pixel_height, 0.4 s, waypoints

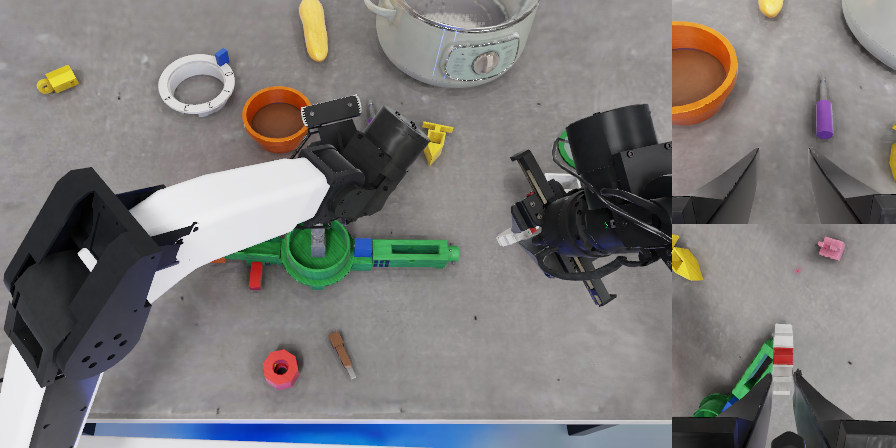R 214 548 275, -15 92 37, 48 40 -78, 11. L 28 627 447, -3 64 77, 97 -16 17, 31. Camera 706, 1 89 46, 100 -2 0

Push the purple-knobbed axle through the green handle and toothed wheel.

R524231162502500499489 L367146061504507512499
